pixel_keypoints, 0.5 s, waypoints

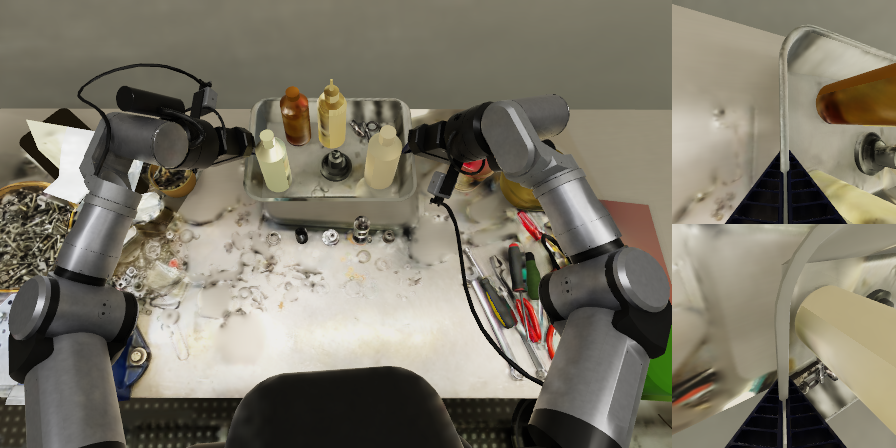R 148 -151 848, -45 8 89, -89 -16 -43, 5. L -172 -153 847, 41 -14 90, 89 -17 -43, 5. Camera 866, 0 -36 -93

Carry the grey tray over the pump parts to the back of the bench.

R602381557570401549563398553 L386400559426397552419400549
